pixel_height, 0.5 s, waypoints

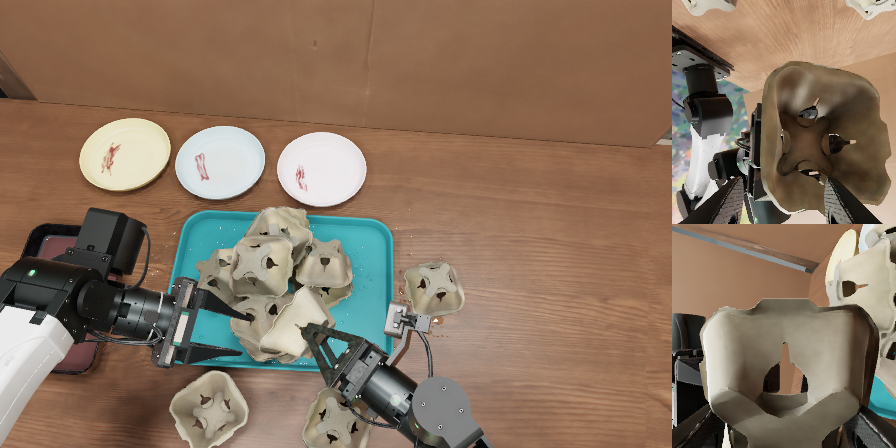R -9 612 167, -77 10 63, 26 95 17, 59. L -111 597 164, 87 48 -8, 22 -24 95, 39. Camera 847, 2 88 47, 100 -2 0

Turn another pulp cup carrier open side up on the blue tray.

R320335239500501502460 L272348217496497497499
